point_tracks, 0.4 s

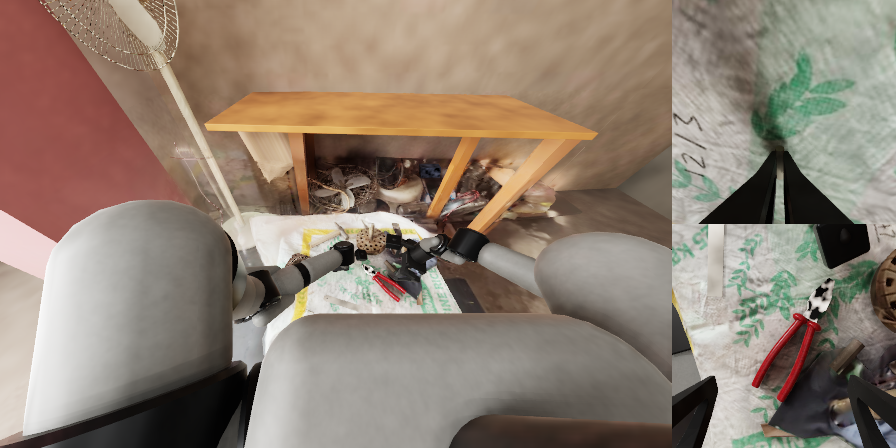R 208 143 632, -41 55 72, 26 -69 67, 89. L 9 182 802, -3 57 82, 14 82 -56, 5. Base. Camera 717, 1 -69 -72
0: (424.7, 250.3, 0.545)
1: (397.1, 280.9, 0.596)
2: (398.3, 253.4, 0.669)
10: (339.5, 254.3, 0.703)
11: (338.6, 269.4, 0.795)
12: (337.8, 263.9, 0.809)
base: (0.000, 0.000, 0.000)

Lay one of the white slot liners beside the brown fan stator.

0: (424.6, 250.3, 0.546)
1: (397.1, 280.9, 0.596)
2: (398.3, 253.5, 0.669)
10: (339.8, 253.9, 0.703)
11: (338.9, 268.4, 0.796)
12: (338.1, 263.6, 0.808)
